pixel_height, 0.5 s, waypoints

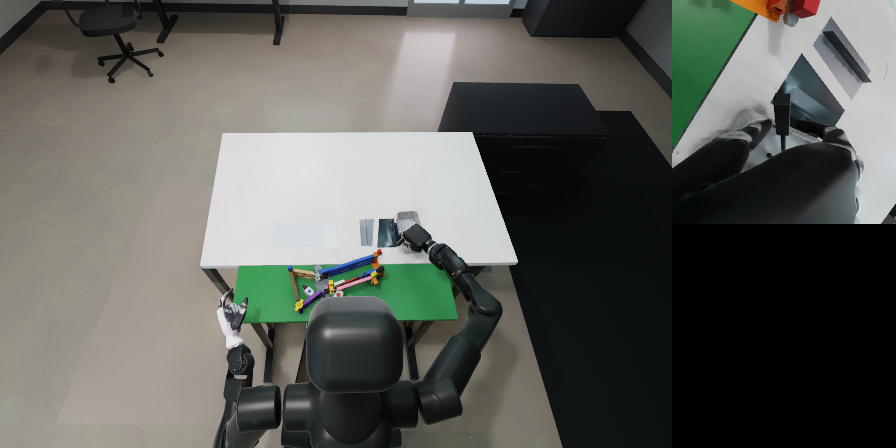R 275 1158 695, -26 90 35, -56 -44 70, 23, tips 2 91 166, 2 134 185, -10 96 122, -27 101 119, -48 106 117. L -322 1081 434, 46 -41 79, -86 3 51, 55, tips -5 91 166, -4 161 173, 7 110 114, 24 113 115, 42 111 114. Camera 1249, 1 83 56, 100 -1 0

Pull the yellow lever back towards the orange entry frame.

R394254137451507540506t500500500i500499500 L239295168500500500502t500500500i500500500
